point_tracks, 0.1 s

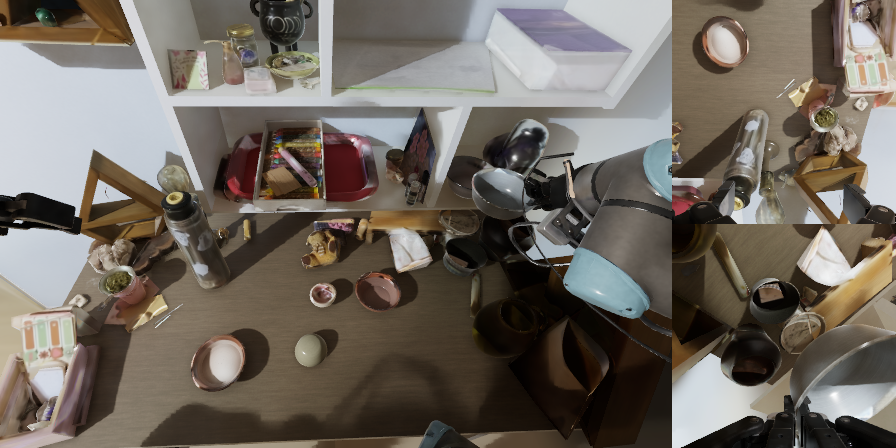R 387 -42 616, 11 3 99, -75 -66 10, 6. L -395 5 430, -5 23 97, -100 2 -6, 88. Camera 765, 3 -64 -76
0: (576.1, 194.6, 0.497)
1: (541.9, 206.6, 0.614)
2: (531.2, 198.0, 0.617)
10: (-59.4, 200.7, 0.313)
11: (1.1, 228.1, 0.427)
12: (84.9, 226.8, 0.433)

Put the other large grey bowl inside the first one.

0: (546.8, 158.0, 0.558)
1: (519.9, 174.2, 0.677)
2: (512.3, 168.2, 0.679)
